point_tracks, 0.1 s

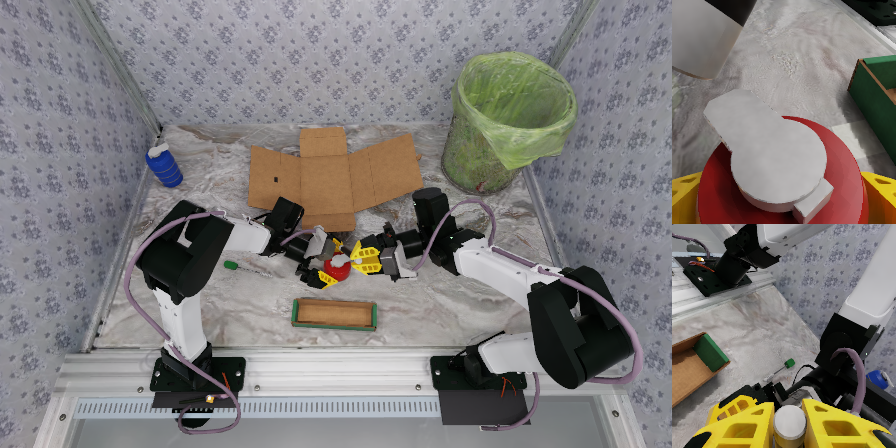R 43 73 742, -96 28 5, -28 -92 -27, 13. L 2 106 883, 88 42 20, -27 82 -51, 70. Camera 853, -1 -50 -87
0: (413.2, 243.2, 0.736)
1: (359.1, 266.6, 0.746)
2: (354.8, 252.3, 0.737)
10: (292.6, 247.1, 0.859)
11: (331.9, 283.5, 0.860)
12: (341.8, 251.2, 0.906)

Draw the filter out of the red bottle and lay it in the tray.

0: (412.1, 247.2, 0.712)
1: (356.4, 266.9, 0.740)
2: (353.4, 258.0, 0.737)
10: (292.7, 247.1, 0.859)
11: (332.7, 281.3, 0.864)
12: (341.3, 253.0, 0.904)
